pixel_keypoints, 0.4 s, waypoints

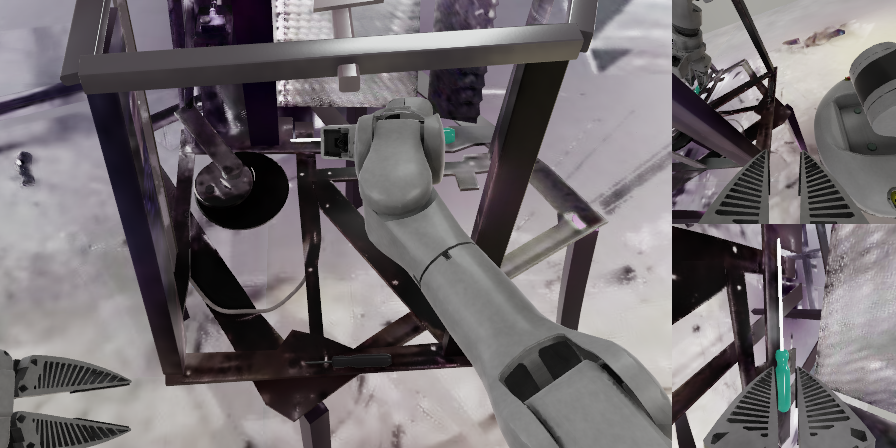R 99 -124 1110, 12 -15 98, -1 -99 -15, 25. L -229 188 823, 69 17 70, 6 95 -30, 39. Camera 1448, 0 -56 -83

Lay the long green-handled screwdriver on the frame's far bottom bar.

R571426409569433423570354409 L165769500279819499280725501
